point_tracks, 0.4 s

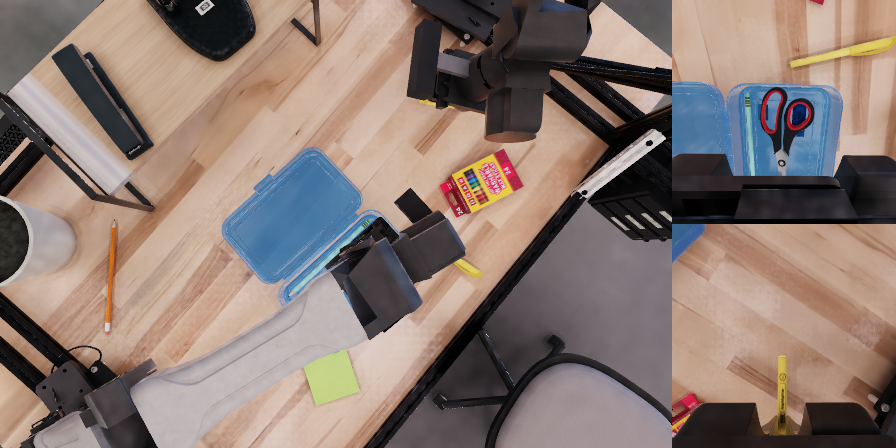R 203 -187 680, -28 0 96, 13 -99 4, 7. L 23 84 639, 7 -1 100, 67 74 -4, 37. Camera 723, 1 -6 -100
0: (516.2, 81.6, 0.565)
1: (463.3, 113.9, 0.680)
2: (465.4, 97.2, 0.681)
10: (348.1, 294.6, 0.519)
11: (364.5, 295.2, 0.637)
12: (338.7, 266.7, 0.640)

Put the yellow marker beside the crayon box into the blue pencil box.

0: (515.8, 95.7, 0.537)
1: (461.5, 130.5, 0.651)
2: (461.2, 117.6, 0.652)
10: (293.4, 319.0, 0.478)
11: (327.9, 306.7, 0.595)
12: (296.8, 279.4, 0.598)
